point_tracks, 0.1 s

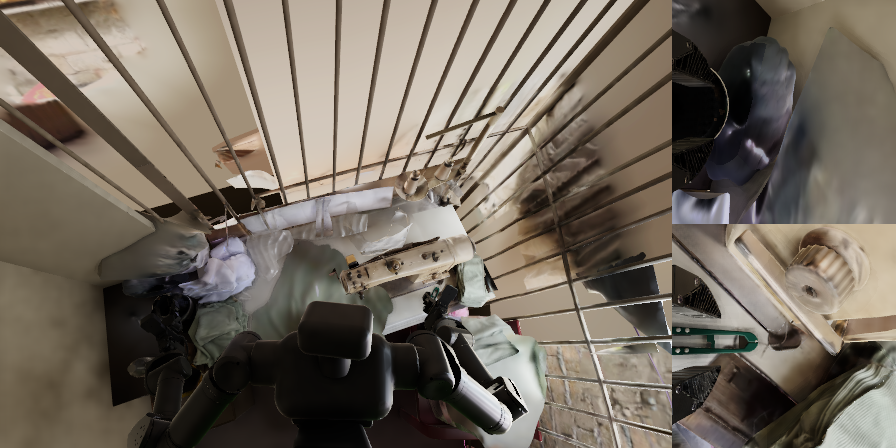R 429 325 1411, 26 -11 96, 86 48 -18, 43. L -687 324 1284, -51 -45 73, 80 -56 22, 47. Camera 1454, 1 -35 -94
0: (434.9, 308.0, 1.296)
1: (427.4, 294.3, 1.416)
2: (440.5, 301.9, 1.405)
10: (167.6, 325.9, 1.196)
11: (171.3, 300.2, 1.291)
12: (155.8, 310.5, 1.277)

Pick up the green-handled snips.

0: (434.3, 307.8, 1.304)
1: (426.9, 294.1, 1.425)
2: (440.1, 301.7, 1.414)
10: (167.6, 325.9, 1.196)
11: (171.4, 300.1, 1.291)
12: (155.7, 310.6, 1.276)
